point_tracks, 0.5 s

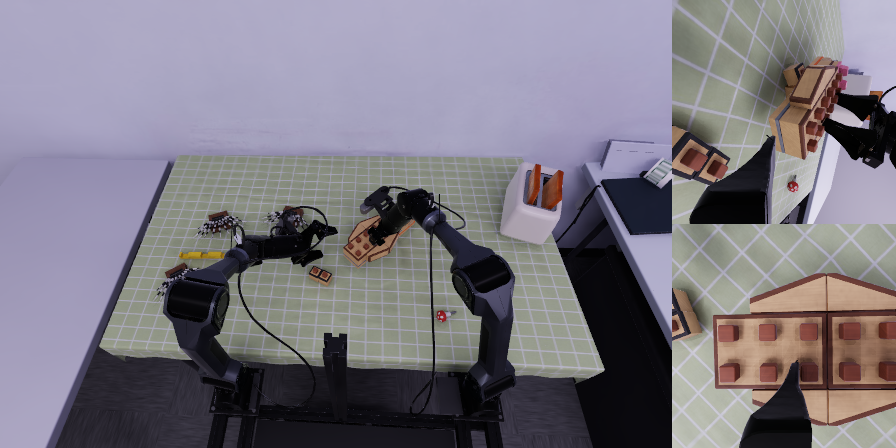R 137 24 1086, -21 36 91, 73 -56 39, 77. L -31 51 1034, 78 -4 62, 42 -69 -59, 91. Camera 1016, -2 -57 -82
0: (397.2, 216.9, 0.977)
1: (371.0, 241.7, 1.067)
2: (393.6, 223.0, 1.105)
10: (287.9, 245.7, 0.960)
11: (333.3, 228.8, 1.002)
12: (317.2, 254.9, 1.067)

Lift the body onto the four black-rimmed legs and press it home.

0: (396.7, 215.8, 0.971)
1: (374.8, 235.8, 1.071)
2: (387.7, 224.7, 1.092)
10: (287.9, 245.7, 0.960)
11: (333.4, 228.8, 1.001)
12: (317.3, 255.0, 1.066)
